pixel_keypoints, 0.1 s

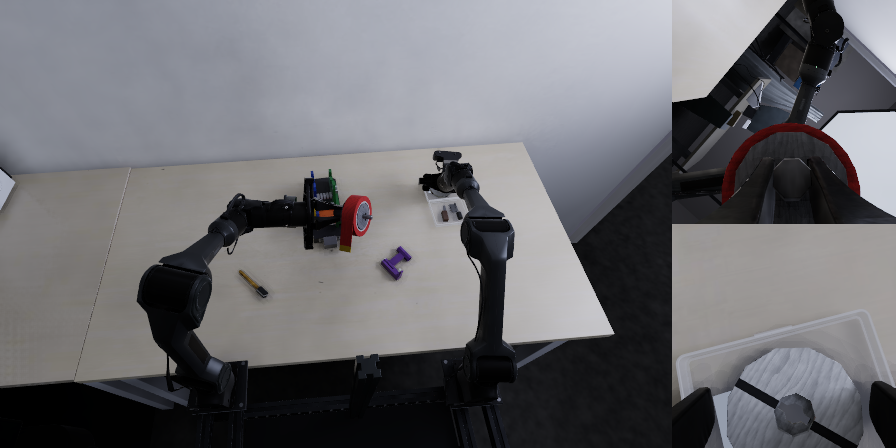R 345 -125 1250, 6 5 100, 100 8 -6, 86. L 5 -26 886, 97 -4 26, 3 -97 -23, 19. Camera 1005, -1 -54 -84

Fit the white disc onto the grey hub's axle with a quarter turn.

R614434500590442500619445500 L451486500502477503502490498
